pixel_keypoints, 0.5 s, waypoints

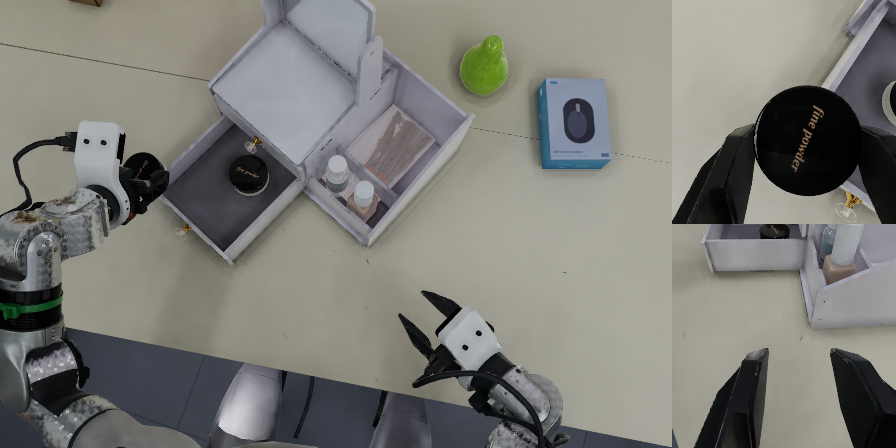R 95 100 743, -63 -54 56, 72 -67 16, 35. L -243 -63 799, 19 -40 90, 98 10 -16, 51. Camera 853, 0 -22 -98

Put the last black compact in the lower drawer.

R658729500563652500597600501 L300489523377461515360437506
